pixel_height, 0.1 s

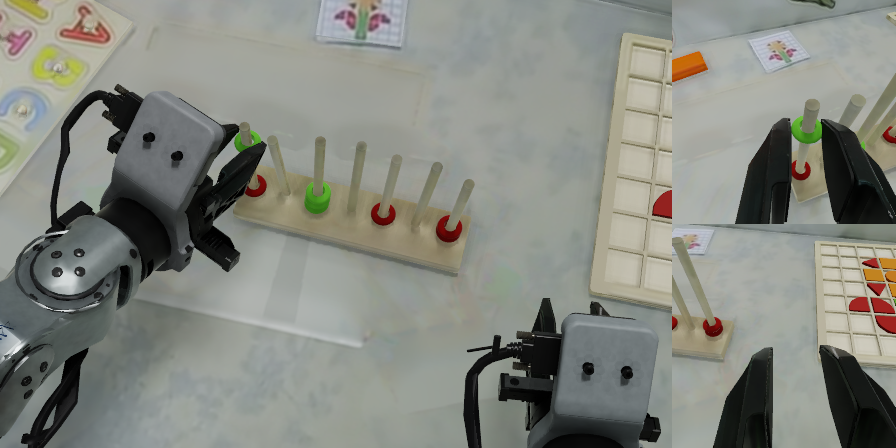R 152 623 170, 11 42 90, 99 0 -12, 25. L -64 619 289, 53 41 74, 80 2 -59, 17. Camera 711, 0 94 35, 100 0 0

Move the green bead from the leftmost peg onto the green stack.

R571317088500500500499 L238125126499499500494
